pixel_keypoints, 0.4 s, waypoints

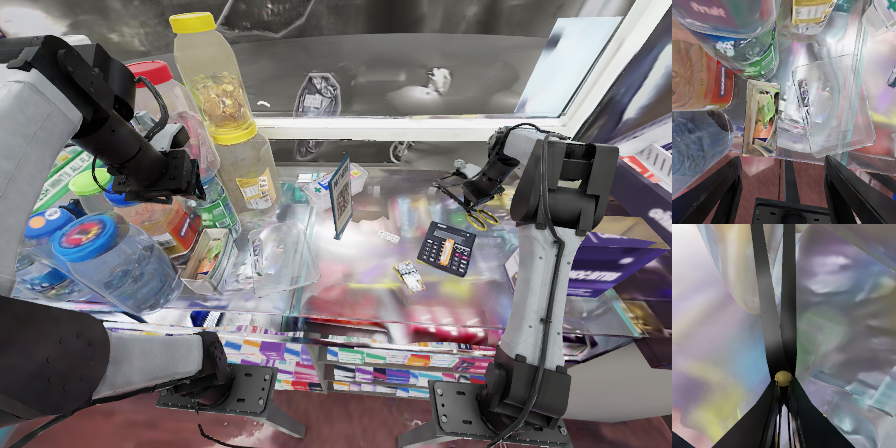R 404 -57 760, -5 53 85, 92 -31 25, 9. L -280 -51 456, 1 35 94, 100 -9 3, 59. Camera 559, -4 -69 -72

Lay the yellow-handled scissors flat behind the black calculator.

R654437509627477511633473508 L300400500372456501326462499
